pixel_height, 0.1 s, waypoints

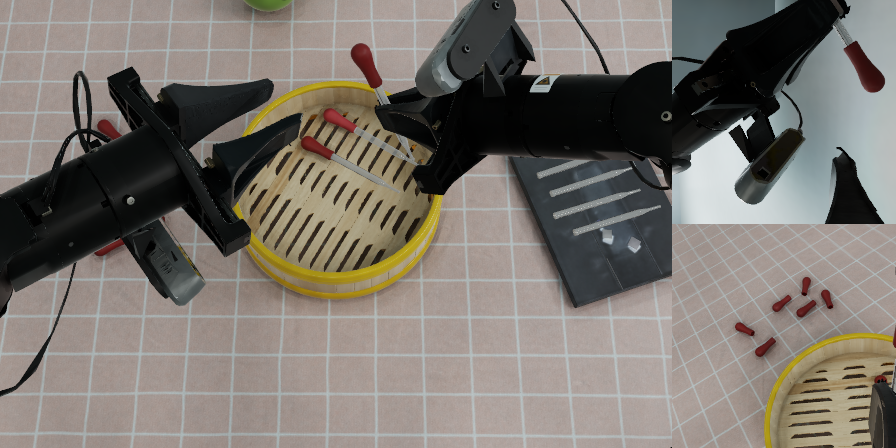R 32 612 320, -76 56 32, 50 20 84, 5. L -60 531 276, 80 21 57, -58 1 81, 28. Camera 865, -2 94 35, 100 2 0

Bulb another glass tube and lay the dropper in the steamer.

R382106174484495430495 L218152266531516563501
